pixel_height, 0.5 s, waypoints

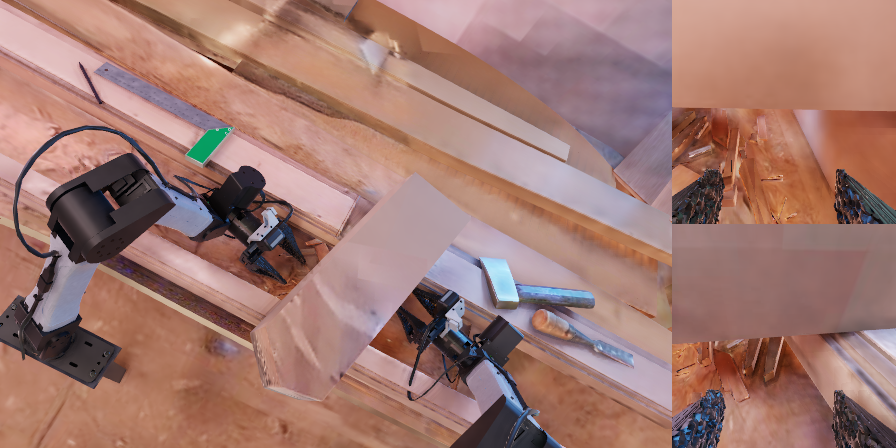R 362 831 223, -66 23 72, 75 5 66, 55. L 125 843 274, 78 11 -61, -62 1 -79, 57. Camera 932, 23 89 40, 97 -25 0

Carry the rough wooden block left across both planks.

R383305091501489500501 L320273079501500501501
